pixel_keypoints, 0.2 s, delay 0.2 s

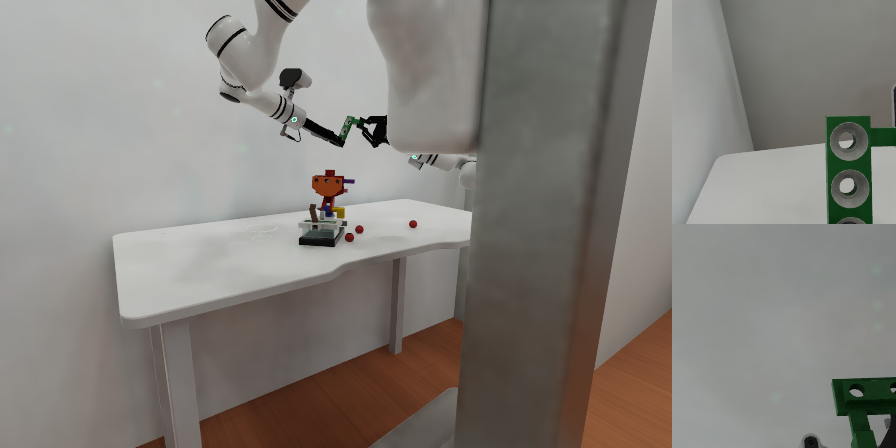R 71 -277 958, -91 -41 4, -40 91 9, 12. L 2 -235 994, 70 24 67, 59 33 -73, 28. Camera 273, 0 -97 -24

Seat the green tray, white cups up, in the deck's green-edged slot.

R565377500529340500522362501 L469350500505379505497377495
